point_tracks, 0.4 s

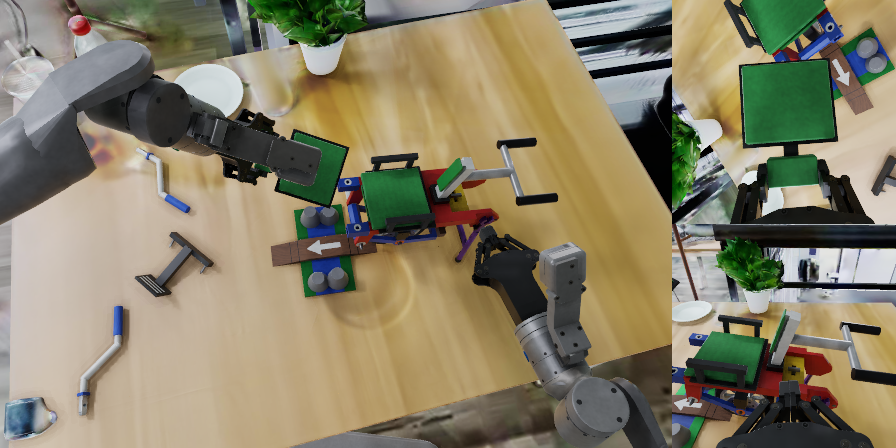R 207 12 720, -28 -78 56, 96 -27 10, 0. L -96 -95 711, 33 5 94, -30 95 6, 46. Camera 878, 0 -43 -90
0: (529.0, 308.2, 0.653)
1: (479.7, 234.4, 0.719)
2: (493.2, 230.4, 0.721)
10: (216.7, 135.1, 0.598)
11: (257.9, 176.9, 0.713)
12: (272.2, 130.4, 0.709)

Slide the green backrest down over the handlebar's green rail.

0: (529.1, 308.3, 0.653)
1: (479.9, 234.5, 0.719)
2: (493.4, 230.4, 0.721)
10: (254.0, 112.0, 0.552)
11: (300.3, 144.3, 0.664)
12: (311.2, 132.6, 0.659)
